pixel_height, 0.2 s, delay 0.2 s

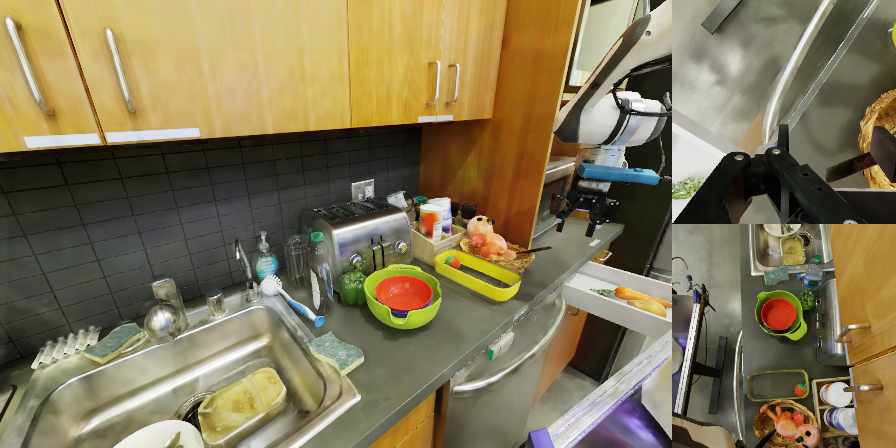R 634 314 685, -17 98 -11, -92 -11 38, 61. Camera 630, -2 35 94, 100 6 0

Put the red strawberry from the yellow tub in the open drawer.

R551230324515506499501
